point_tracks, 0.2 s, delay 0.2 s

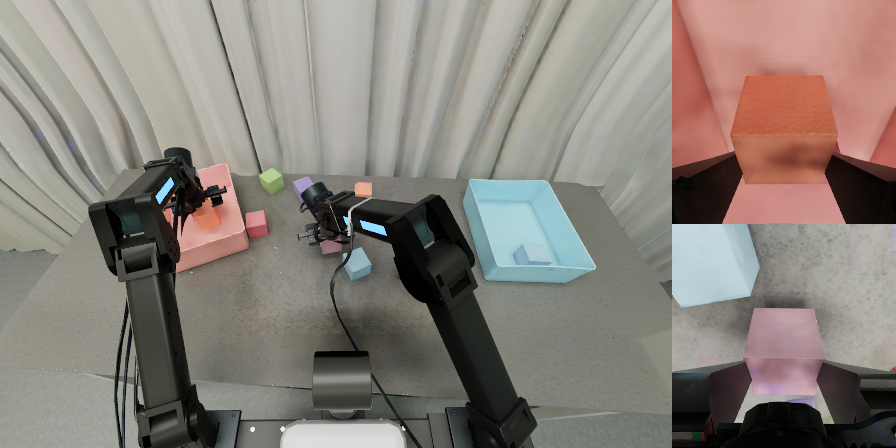R -19 34 817, -6 23 97, -97 20 -10, 53. L -402 -49 868, -12 27 95, -93 30 -21, 58. Camera 759, -2 -60 -80
0: (331.2, 226.6, 0.700)
1: (341.8, 233.4, 0.821)
2: (317.1, 238.5, 0.813)
10: (189.8, 193.3, 0.753)
11: (191.0, 211.8, 0.860)
12: (217.2, 204.4, 0.876)

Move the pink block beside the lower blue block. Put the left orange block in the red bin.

0: (313.9, 239.3, 0.720)
1: (319.1, 244.3, 0.839)
2: (308.4, 246.8, 0.835)
10: (197.1, 203.0, 0.794)
11: (203.3, 215.8, 0.905)
12: (215.2, 212.2, 0.913)
